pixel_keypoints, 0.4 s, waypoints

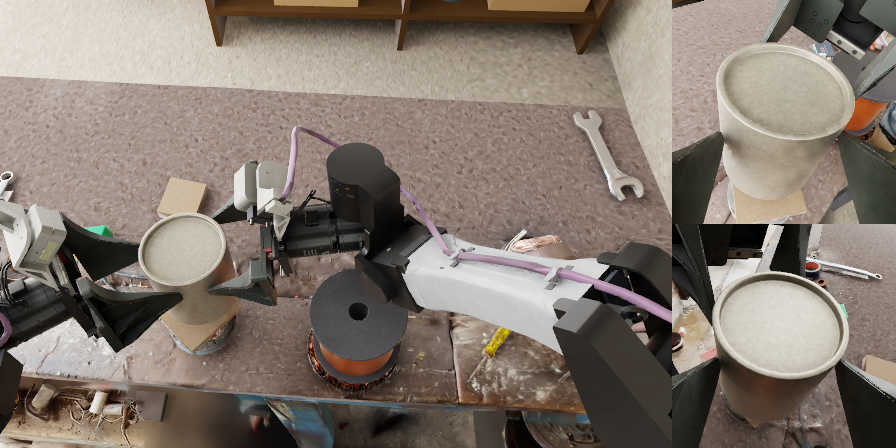R -141 34 594, -99 11 1, -10 -91 41, 87. L -211 56 585, 82 -45 35, 56 57 -60, 86. Camera 715, 0 -55 -84

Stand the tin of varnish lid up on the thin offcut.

R457545477356637464350510455 L212671506331640502305554500
